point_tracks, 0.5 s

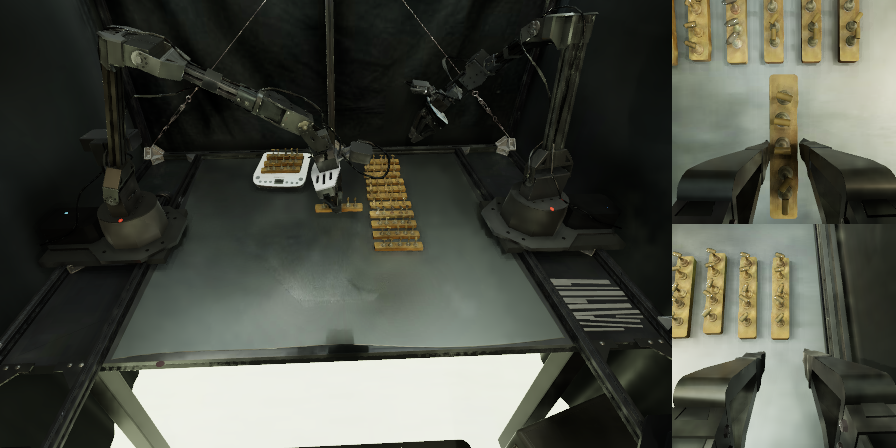R 239 -270 1148, -63 61 48, 0 -62 79, 27. L 3 -44 890, 35 73 59, 0 63 -78, 22. Camera 588, -1 -79 -62
0: (443.1, 107.0, 1.090)
1: (414.5, 139.8, 1.129)
2: (411.9, 133.2, 1.166)
10: (318.7, 164.2, 0.819)
11: (337.5, 210.8, 0.873)
12: (337.4, 200.4, 0.906)

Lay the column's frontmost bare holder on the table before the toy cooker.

0: (443.1, 107.1, 1.091)
1: (414.5, 139.9, 1.129)
2: (411.9, 133.3, 1.166)
10: (290.0, 157.9, 0.867)
11: (308.6, 200.1, 0.931)
12: (308.9, 195.6, 0.946)
